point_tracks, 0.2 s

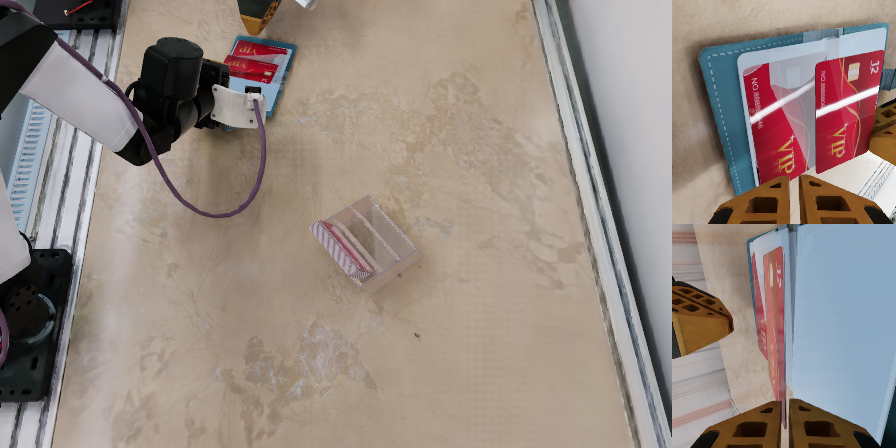R -176 -229 912, 26 -52 81, -17 81 57, 1. L -132 -317 949, -21 89 40, -19 36 -91, 0. Camera 753, 1 -44 -90
0: (186.2, 103.7, 0.814)
1: (222.7, 70.0, 0.906)
2: (221.9, 82.9, 0.918)
10: (266.2, -53.0, 0.901)
11: (252.2, 27.7, 0.940)
12: (256.1, 27.0, 0.959)

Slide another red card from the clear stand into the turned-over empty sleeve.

0: (186.2, 103.8, 0.814)
1: (222.6, 70.3, 0.906)
2: (221.9, 82.6, 0.917)
10: (266.3, -52.3, 0.899)
11: (253.4, 28.9, 0.935)
12: (257.5, 28.4, 0.954)
